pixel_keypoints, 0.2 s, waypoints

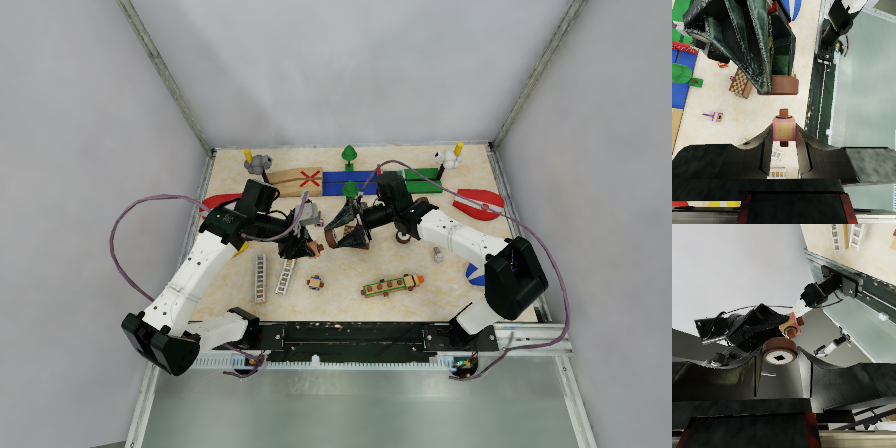R -7 29 787, -94 31 16, 35 85 41, 51. L -63 62 791, 84 24 48, 14 77 -63, 31. Camera 972, -4 -49 -87

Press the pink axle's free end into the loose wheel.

R542495497495509509499524488 L430514489476533502476522477
